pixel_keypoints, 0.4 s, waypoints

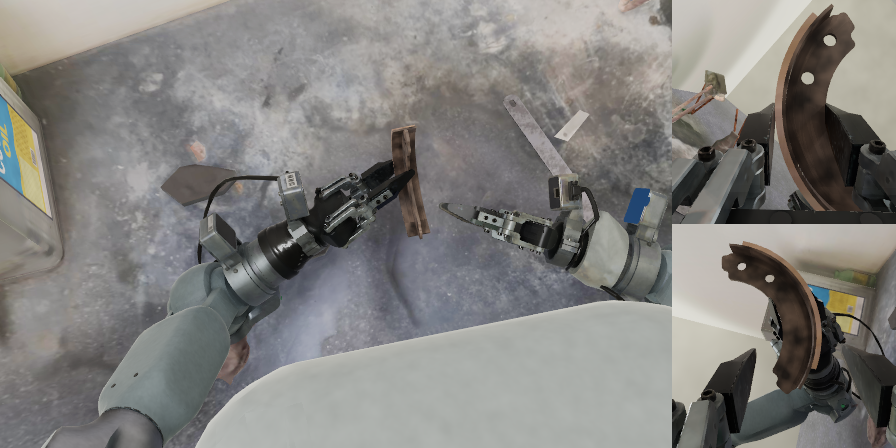R 136 -19 1027, -95 -30 -5, -4 -4 100, 58. L 78 -64 1019, 81 -55 -23, 15 57 -81, 31. Camera 1212, 0 -25 -97

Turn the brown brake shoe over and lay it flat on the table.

R676506503585461504577459499 L484500498568422510565410486
